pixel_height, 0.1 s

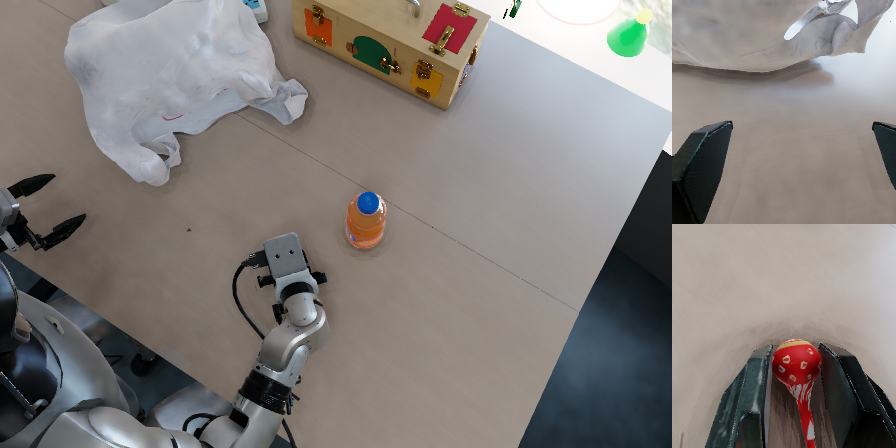R -84 953 259, -25 55 80, 95 0 30, 26. L -420 910 329, 73 25 64, 66 0 -75, 82. Camera 971, 0 95 30, 100 0 0

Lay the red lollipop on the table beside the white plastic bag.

R281249016500499500474 L063199062500500500500
